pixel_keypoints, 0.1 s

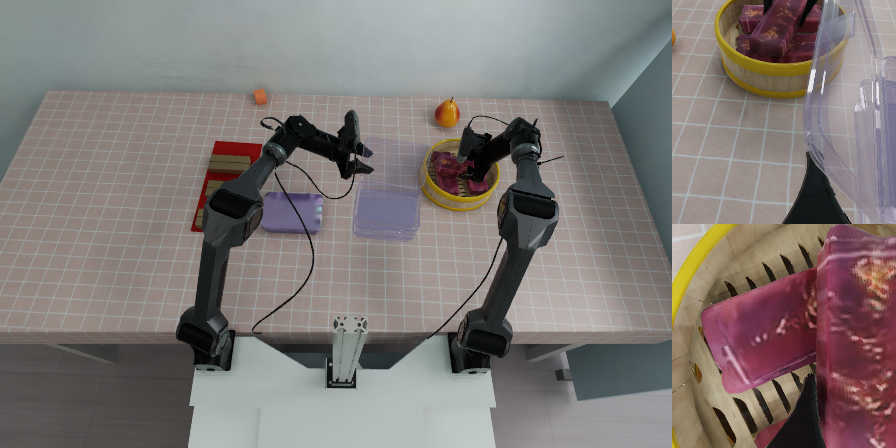R 369 -162 1135, -30 22 93, 29 -90 31, 55. L 80 -161 1033, 82 23 52, 4 89 -46, 47. Camera 999, 1 -46 -89

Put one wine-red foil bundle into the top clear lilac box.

R658386486629425490633397486 L493384500532421502530394498
